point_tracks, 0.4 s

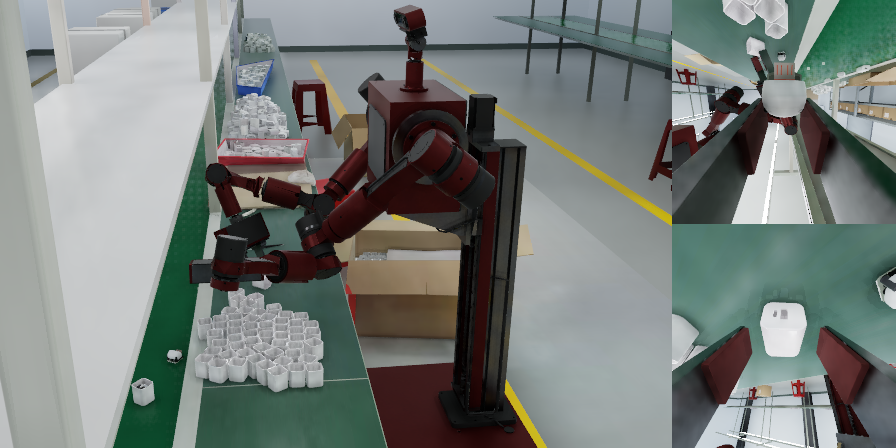R -212 128 2051, 39 92 6, 52 -27 81, 54. L -254 92 1770, -12 -9 99, -99 3 -12, 26. Base. Camera 868, 0 -94 -34
0: (241.1, 230.5, 2.043)
1: (250.1, 275.3, 2.021)
2: (266.4, 266.5, 2.081)
10: (227.0, 270.9, 1.651)
11: (218.4, 263.6, 1.767)
12: (238.2, 262.8, 1.772)
base: (0.000, 0.000, 0.000)

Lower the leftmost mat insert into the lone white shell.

0: (242.8, 221.7, 2.027)
1: (253.2, 266.7, 2.009)
2: (259.2, 260.2, 2.080)
10: (227.0, 270.9, 1.651)
11: (224.0, 263.4, 1.769)
12: (232.5, 263.0, 1.771)
